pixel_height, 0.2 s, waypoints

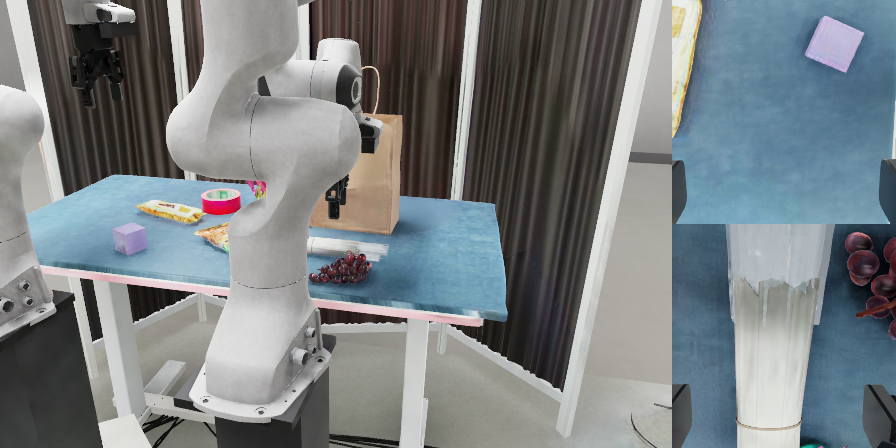R 4 392 1065, 0 100 0, -17 0 -98, 77. L -490 190 1166, 2 100 1, -24 2 -97, 85. Camera 504, 0 37 93, 100 0 0

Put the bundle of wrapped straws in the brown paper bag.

R336214099499506500501
